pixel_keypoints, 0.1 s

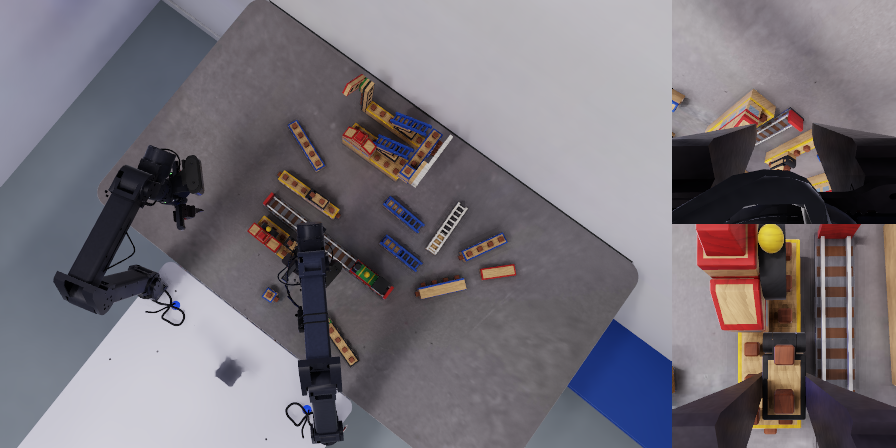R -103 68 1460, -26 -9 96, 62 -78 10, 31. L -347 -58 1365, 41 15 90, -14 -96 23, 46. Camera 1526, -1 -13 -99

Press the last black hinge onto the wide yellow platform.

R471547502460541503464532501 L330451500362445501364486499
